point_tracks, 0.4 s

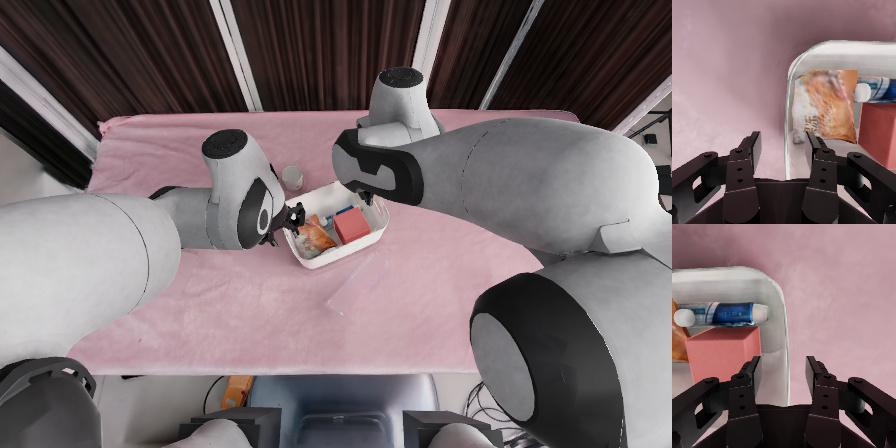R 101 -65 842, 0 50 86, 93 -32 19, 40. L -117 28 814, 14 45 88, 90 -42 7, 40. Camera 866, -3 -40 -92
0: (385.0, 163.0, 0.738)
1: (367.3, 200.2, 0.836)
2: (390.4, 192.3, 0.848)
10: (268.1, 210.8, 0.708)
11: (296.3, 230.7, 0.816)
12: (272.3, 241.8, 0.812)

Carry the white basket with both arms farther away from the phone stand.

0: (384.3, 164.4, 0.755)
1: (370.1, 200.3, 0.854)
2: (387.6, 193.8, 0.863)
10: (271.1, 211.1, 0.721)
11: (296.1, 231.9, 0.828)
12: (277.2, 240.7, 0.825)
